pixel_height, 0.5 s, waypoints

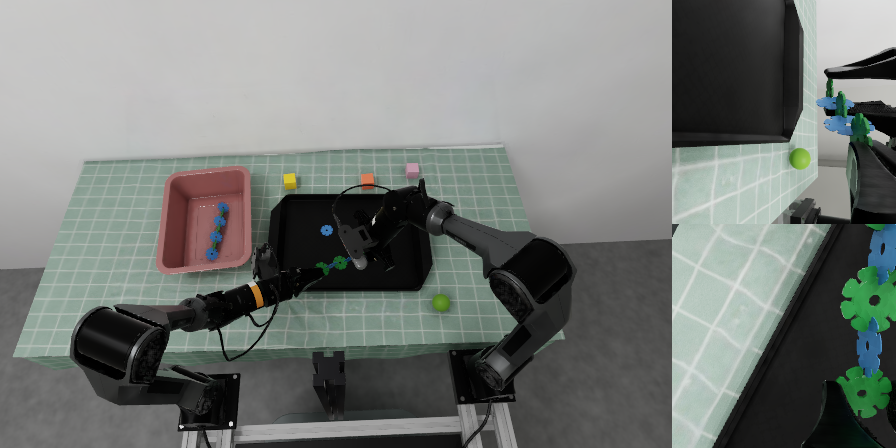R 50 813 383, -32 95 -1, -45 -14 88, 32. L -53 789 322, 84 30 46, 32 -95 3, 1. Camera 932, -1 87 49, 100 1 0

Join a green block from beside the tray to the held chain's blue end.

R358255123500500500493 L316274144500500500499
